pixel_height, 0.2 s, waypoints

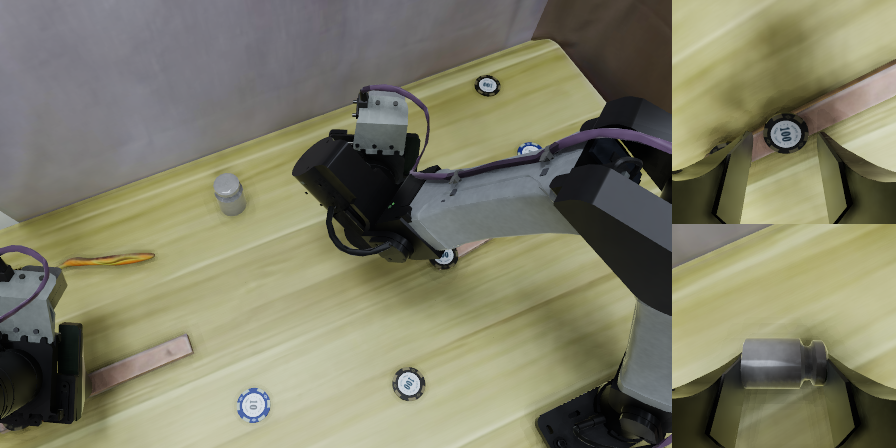R 49 672 406, 7 49 87, 100 -2 -7, 58. L -317 664 116, 4 88 47, 100 0 -8, 53. Camera 702, 0 90 43, 100 0 0

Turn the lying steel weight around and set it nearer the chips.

R370172022500500500486 L066387028501501500499
